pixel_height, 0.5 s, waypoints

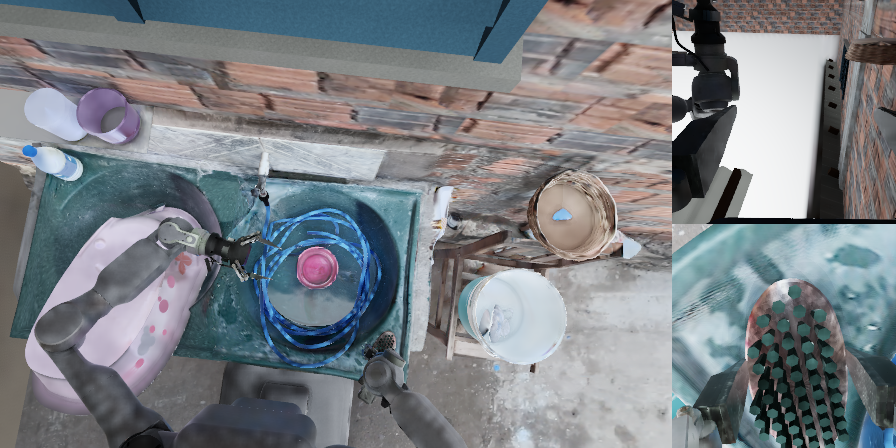R 140 1343 -209, 8 100 1, -85 6 52, 64. L -164 1169 61, 96 -4 -29, 29 0 96, 86. Camera 1349, 0 99 15, 100 0 0

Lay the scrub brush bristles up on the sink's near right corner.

R380354005500501501517 L275263180500500500501
